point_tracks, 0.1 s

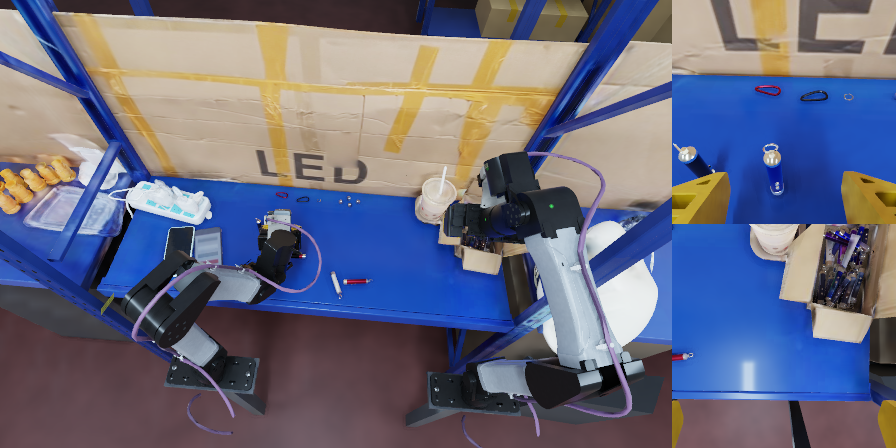R 293 6 777, 0 11 99, 100 8 -1, 93. L -144 11 1009, -1 -58 81, 100 4 3, 52. Camera 967, 2 -53 -85
0: (501.9, 220.1, 0.658)
1: (449.5, 224.6, 0.778)
2: (503.9, 229.0, 0.777)
10: (277.1, 257.0, 0.911)
11: (295.8, 228.4, 1.010)
12: (269.1, 227.4, 1.007)

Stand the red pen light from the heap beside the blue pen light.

0: (502.0, 220.1, 0.658)
1: (449.6, 224.6, 0.778)
2: (504.0, 229.0, 0.776)
10: (286.6, 254.4, 0.884)
11: (309.9, 235.5, 0.992)
12: (283.7, 227.2, 0.990)
